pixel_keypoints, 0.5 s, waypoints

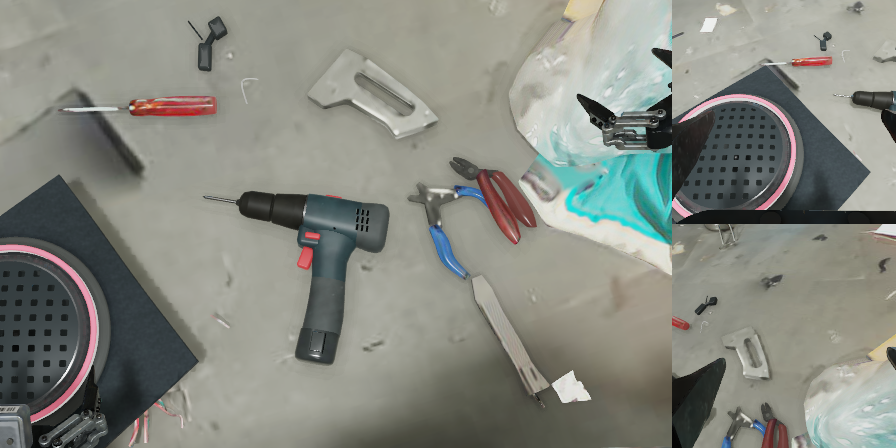R 302 -163 1026, -46 -53 71, 85 -51 17, 101. L -293 142 942, -4 -67 74, 100 -2 4, 101. Camera 1336, 0 -23 -97

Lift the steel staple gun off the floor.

R730305656625310643693234654
